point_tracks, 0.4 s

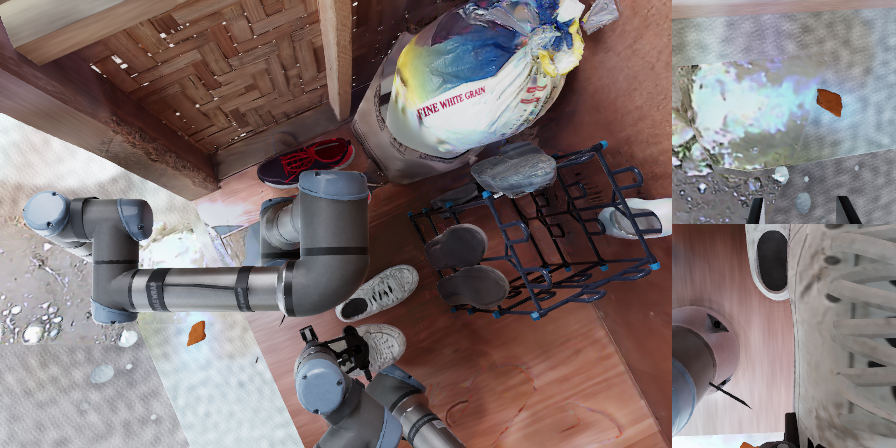R -42 275 1034, -6 7 100, 39 92 -4, 6. L -502 82 1090, -4 33 94, 37 88 -30, 43. Camera 1368, 0 -7 -100
0: (318.0, 361.2, 0.914)
1: (314.7, 343.6, 1.034)
2: (319.4, 354.9, 1.033)
10: (96.3, 244.3, 0.977)
11: (122.3, 271.9, 1.081)
12: (116.0, 247.3, 1.100)

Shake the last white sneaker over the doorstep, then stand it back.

0: (220.7, 365.7, 0.967)
1: (242.8, 351.6, 1.085)
2: (246.7, 359.7, 1.081)
10: (96.4, 244.3, 0.977)
11: (122.4, 272.0, 1.081)
12: (116.1, 247.2, 1.100)
